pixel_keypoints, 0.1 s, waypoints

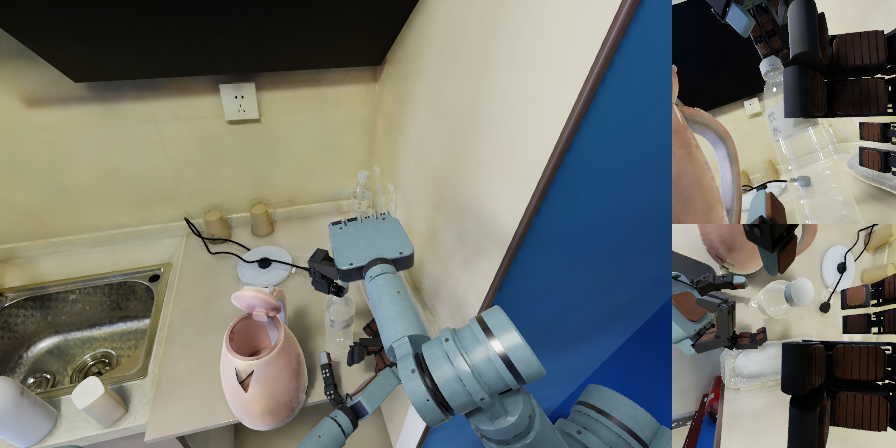R 15 87 557, -1 77 64, -26 61 -75, 65, tips -75 -67 113, -89 -142 119, -67 -156 116, -14 -81 61, 6 -92 53. L 18 240 643, -61 -66 44, 79 -50 35, 94, tips -76 63 115, -96 168 113, -72 181 110, -12 82 60, 8 92 53. Base. Camera 686, 0 -78 -63

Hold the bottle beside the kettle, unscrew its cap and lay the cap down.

R511500514514555508504604517r500500501l500500500 L546752505529647507483702503t501502499i501499500m500500500r500500501l500500499 B500500501
